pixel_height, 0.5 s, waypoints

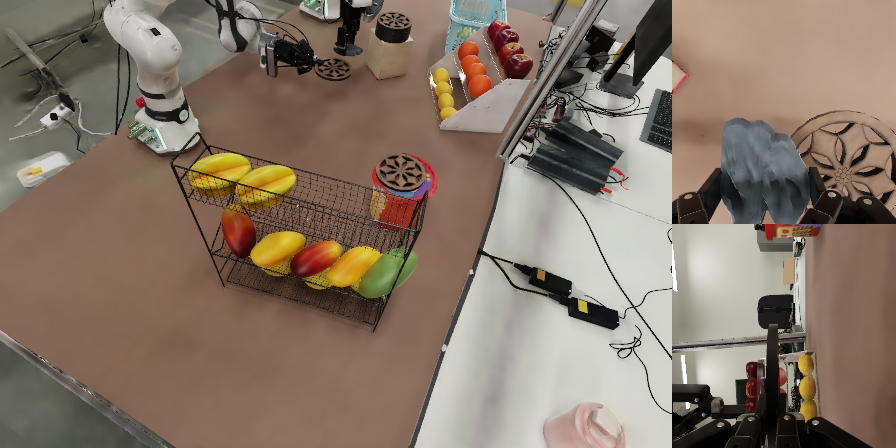R -12 735 1228, 91 4 -41, -4 100 2, 10. L 85 694 1267, 0 100 0, -41 0 -91, 75. Camera 871, 5 81 58, 100 -6 0

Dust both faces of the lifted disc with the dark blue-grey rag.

R320061142498499496490 L347050174500500500461
